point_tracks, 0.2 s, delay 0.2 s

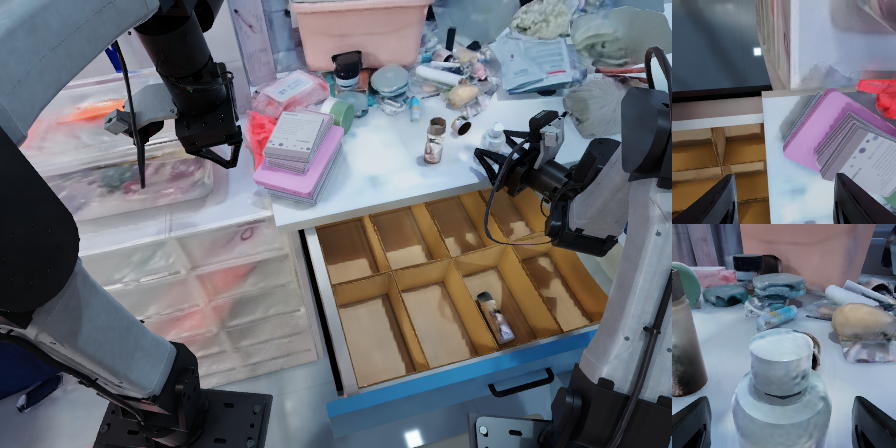R 285 -141 745, -61 -60 52, 79 -52 32, 69. L -147 -103 549, 7 46 88, -24 -85 46, 48. Camera 567, -5 -59 -80
0: (553.8, 181.9, 0.682)
1: (478.0, 157.0, 0.731)
2: (511.2, 134.0, 0.759)
10: (191.0, 75.4, 0.443)
11: (222.3, 126.9, 0.565)
12: (228.1, 166.5, 0.533)

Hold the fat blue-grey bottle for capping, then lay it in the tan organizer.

0: (553.7, 181.6, 0.683)
1: (478.6, 156.3, 0.732)
2: (510.3, 134.2, 0.759)
10: (191.2, 75.2, 0.443)
11: (222.5, 126.6, 0.565)
12: (228.3, 166.4, 0.533)
